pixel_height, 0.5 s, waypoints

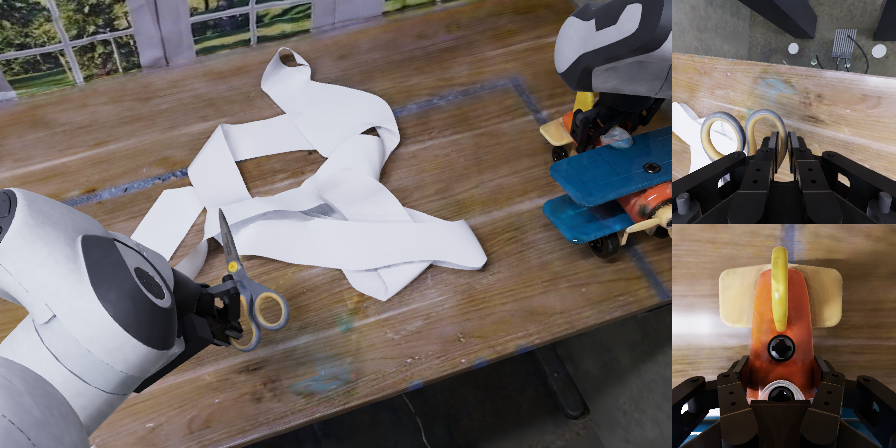R 411 770 643, 4 100 -2, 94 -3 33, 54. L -129 697 300, 40 91 14, -81 42 -40, 9. Camera 880, 0 84 54, 100 0 0

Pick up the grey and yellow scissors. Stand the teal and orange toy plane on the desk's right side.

R601135117501501504460 L223331181499499499491
